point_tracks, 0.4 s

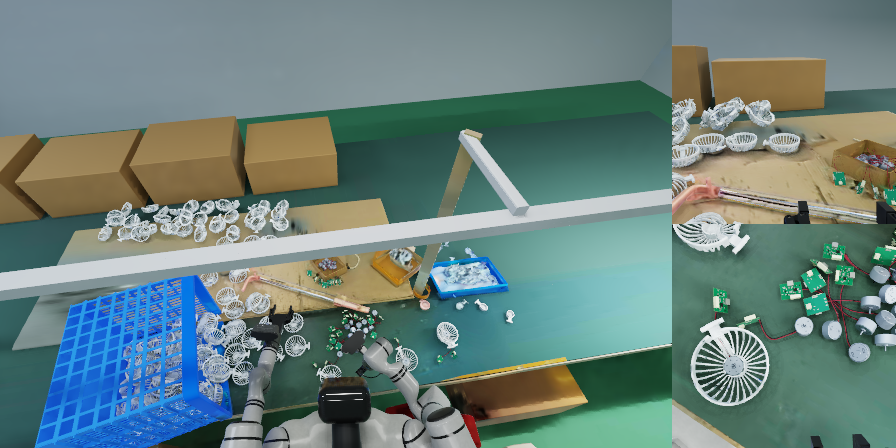R 110 572 1221, -8 56 83, 74 -52 42, 29. L -228 361 1317, 9 -54 84, 100 5 -7, 62. Camera 1393, -3 -66 -75
0: (368.9, 363.2, 1.121)
1: (359.3, 373.3, 1.210)
2: (368.1, 364.3, 1.231)
10: (275.6, 332.0, 1.216)
11: (292.1, 309.3, 1.314)
12: (273.2, 307.9, 1.320)

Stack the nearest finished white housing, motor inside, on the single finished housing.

0: (346.9, 362.0, 1.147)
1: (339.0, 371.8, 1.236)
2: (347.7, 363.3, 1.257)
